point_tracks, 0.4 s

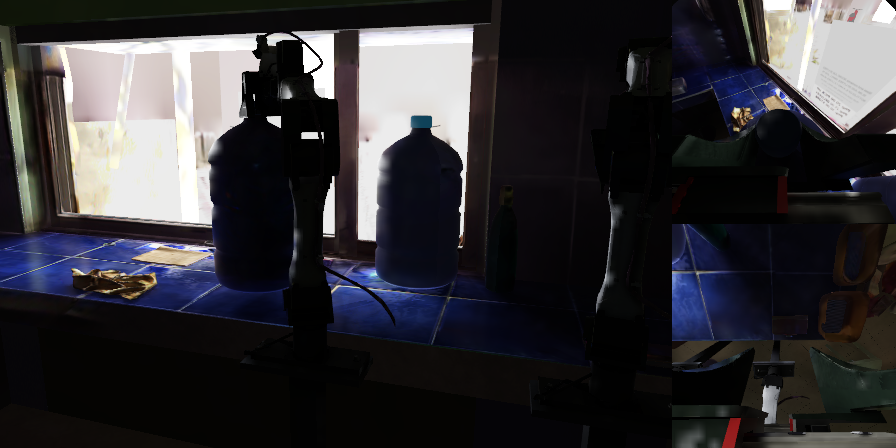R 556 -72 1013, 16 75 64, 95 5 -30, 87. L -200 -270 1278, -61 -12 78, 79 -16 60, 57. Camera 475, 0 -98 -22
0: (641.1, 131.8, 0.936)
1: (597.2, 185.2, 1.029)
2: (660.0, 187.0, 0.997)
10: (279.3, 109.0, 1.184)
11: (266.7, 110.9, 1.301)
12: (238.3, 111.9, 1.255)

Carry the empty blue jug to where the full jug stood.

0: (641.1, 131.7, 0.936)
1: (597.1, 185.1, 1.030)
2: (659.9, 186.9, 0.997)
10: (275.9, 124.6, 1.207)
11: (255.4, 128.5, 1.311)
12: (242.4, 128.8, 1.288)
